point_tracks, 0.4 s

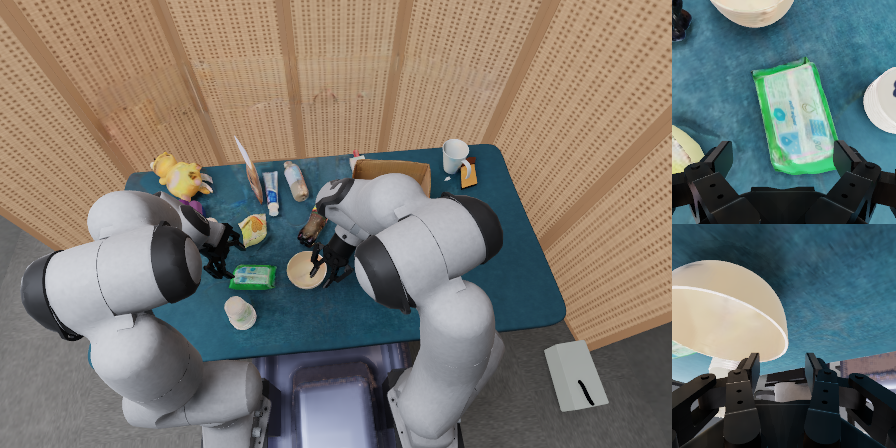R -45 159 1107, -51 79 35, 78 59 -21, 40. L -302 118 1147, 45 52 73, -25 85 -45, 85. Camera 1120, -2 -50 -86
0: (341.6, 246.7, 1.065)
1: (312.9, 271.5, 1.114)
2: (328.6, 284.2, 1.101)
10: (209.9, 243.5, 1.060)
11: (230.5, 278.2, 1.124)
12: (243.3, 247.4, 1.171)

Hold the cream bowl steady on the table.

0: (341.9, 249.5, 1.087)
1: (314.2, 273.6, 1.137)
2: (329.6, 286.1, 1.124)
10: (235.0, 225.5, 1.064)
11: (231.5, 255.9, 1.149)
12: (260.2, 236.6, 1.180)
